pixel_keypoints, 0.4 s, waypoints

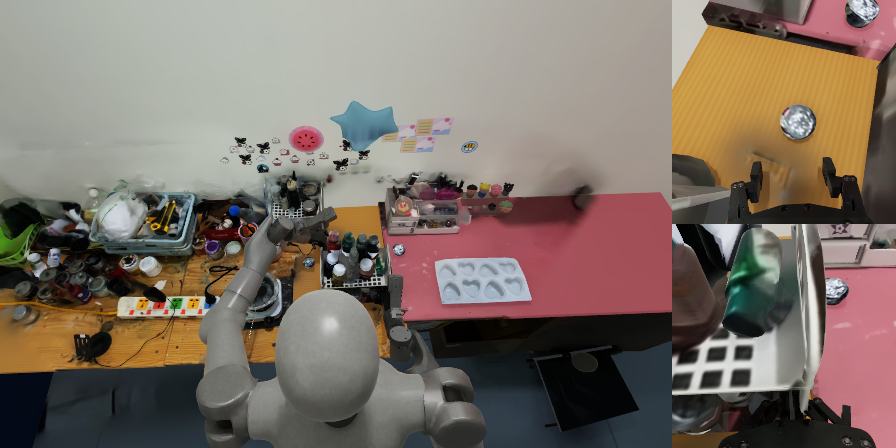R 167 219 1189, -3 -44 90, 100 -6 1, 3. L -15 65 1311, 66 17 73, 37 77 -52, 58. Camera 1191, -3 -56 -83

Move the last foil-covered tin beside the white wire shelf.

R555631500547597500551596500 L486520525512542519504514523
